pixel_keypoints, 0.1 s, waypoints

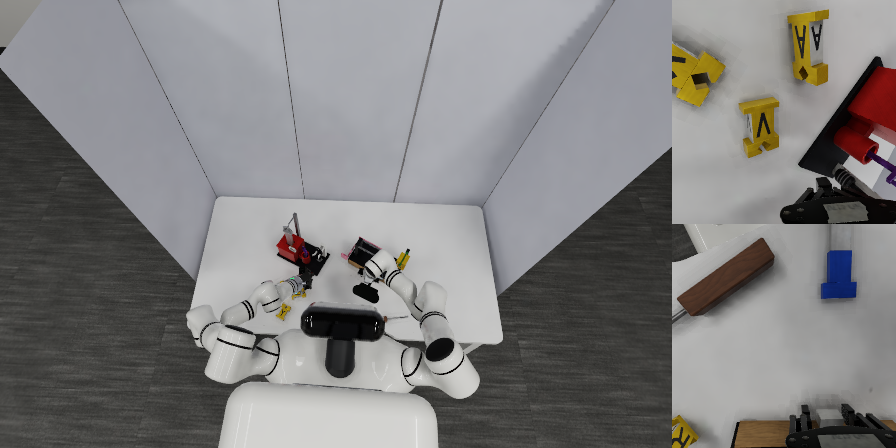R 125 211 1520, -2 25 97, -90 -42 9, 42. L -97 198 1486, 34 -11 94, -25 -97 -3, 0. Camera 1458, 0 -48 -88

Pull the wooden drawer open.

R534572500535582501526575499 L462586500475572500476579500
